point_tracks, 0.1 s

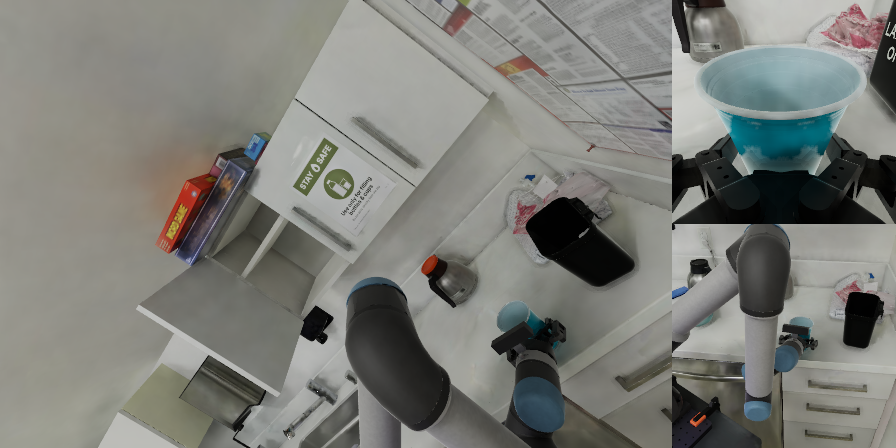R 515 279 765, 53 -17 83, 54 -69 -49, 85. Camera 687, -82 -57 -8
0: (535.6, 356.5, 0.665)
1: (517.1, 341.2, 0.790)
2: (551.8, 320.5, 0.740)

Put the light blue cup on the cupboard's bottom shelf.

0: (536.0, 356.7, 0.665)
1: (517.4, 341.4, 0.790)
2: (552.2, 320.6, 0.740)
